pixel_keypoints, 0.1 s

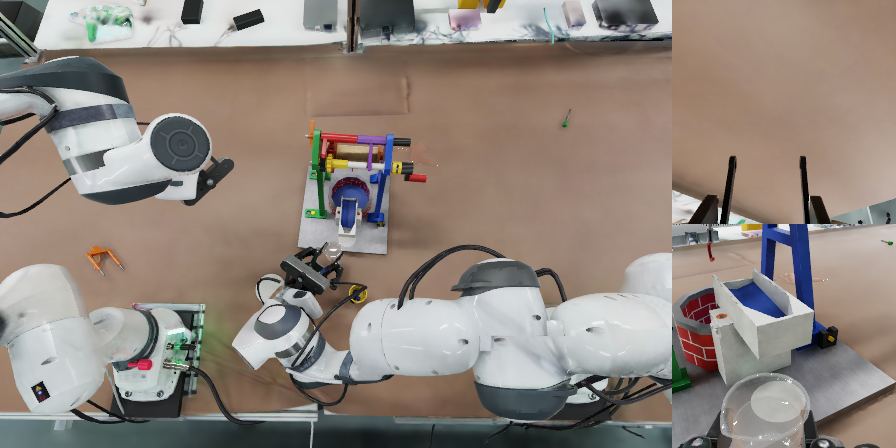R -8 78 906, 52 -58 63, 83 53 -20, 44. L -360 -158 723, -46 -15 87, -66 72 -22, 57. Camera 930, -3 -33 -94

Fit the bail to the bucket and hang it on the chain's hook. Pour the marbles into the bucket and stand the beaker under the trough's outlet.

R476583505497536502505543510 L337388500329400506342383494
